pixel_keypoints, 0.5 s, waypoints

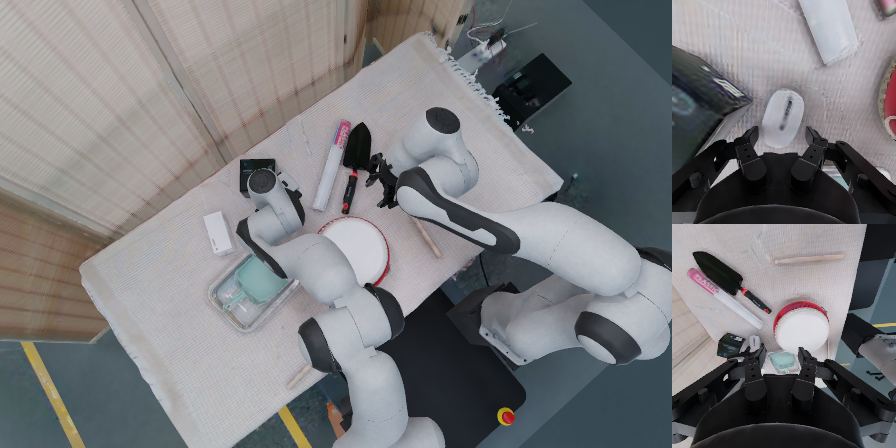R 102 -78 1195, -31 37 88, 47 86 -19, 51. L -186 -30 1491, -1 23 97, 69 71 -16, 73. Camera 1484, 0 -21 -98

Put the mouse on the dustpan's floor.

R560420500532434501548474499 L436470508445491510437478504
